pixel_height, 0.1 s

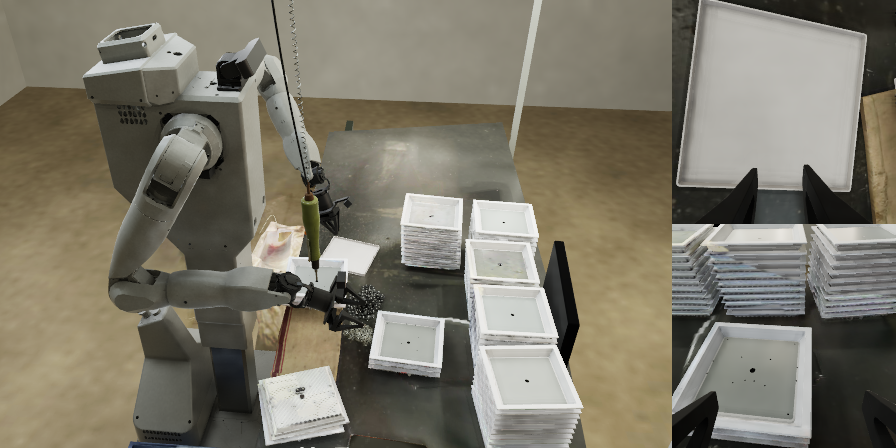R 65 1140 1238, 94 34 -8, -9 1 -100, 89. L -1 1254 1793, 37 89 -27, -26 -18 -95, 28. Camera 1349, 0 56 83, 100 0 0

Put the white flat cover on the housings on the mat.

R361313211 L341225094508505495499
